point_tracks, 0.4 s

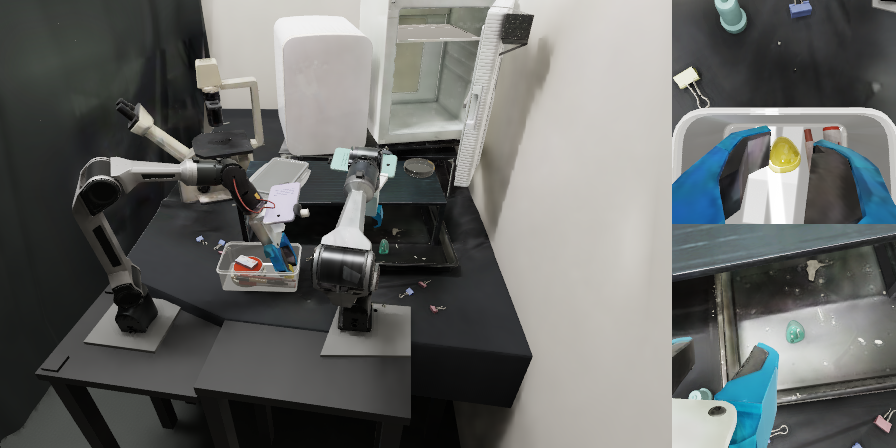R 75 -10 1113, 11 34 93, 98 12 -16, 49. L -124 114 1123, 42 74 52, -2 58 -81, 29. Camera 786, 1 -81 -58
0: (362.1, 202.7, 1.000)
1: (351.5, 218.7, 1.118)
2: (377.5, 221.8, 1.107)
10: (266.8, 233.9, 1.061)
11: (288.6, 273.1, 1.103)
12: (290.7, 260.7, 1.143)

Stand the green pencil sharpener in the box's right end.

0: (367.4, 203.9, 1.020)
1: (356.2, 222.5, 1.134)
2: (382.4, 224.6, 1.124)
10: (265.6, 226.7, 1.047)
11: (287.5, 266.8, 1.089)
12: (289.7, 254.3, 1.130)
